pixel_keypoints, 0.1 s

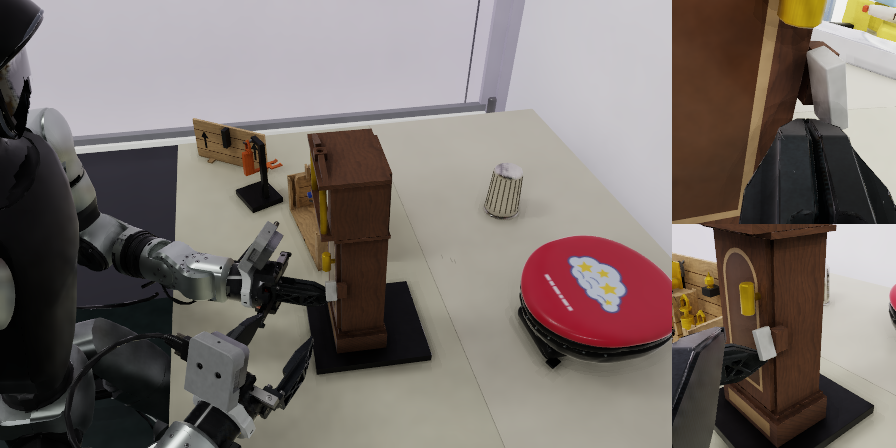R -57 114 622, 50 -64 58, 86 31 -40, 59. L -14 94 786, 97 14 -18, -22 47 -85, 0. Camera 679, -1 -78 -63

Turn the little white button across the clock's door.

R373811500413642502480688499 L403589490488618488492605488
